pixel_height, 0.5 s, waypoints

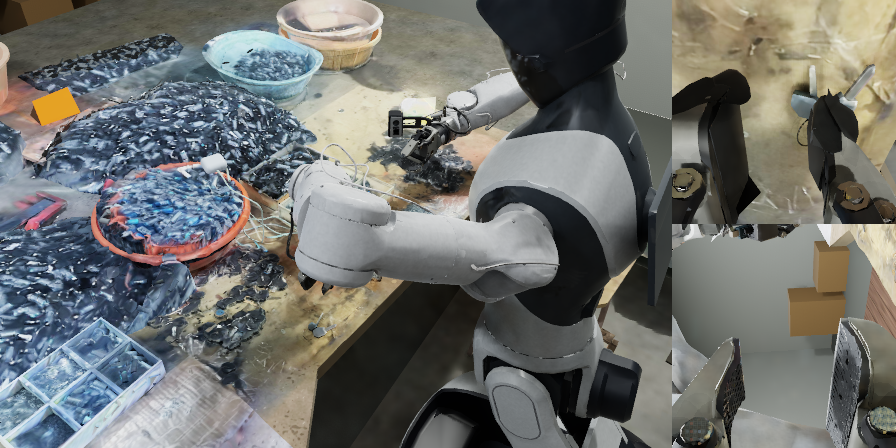R 170 776 1138, -67 9 -74, 6 100 6, 35. L -29 860 807, -2 100 2, 85 2 -53, 22. Camera 928, 0 65 76, 100 -1 0

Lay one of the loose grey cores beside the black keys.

R405161152500500500501 L328215089506487512499
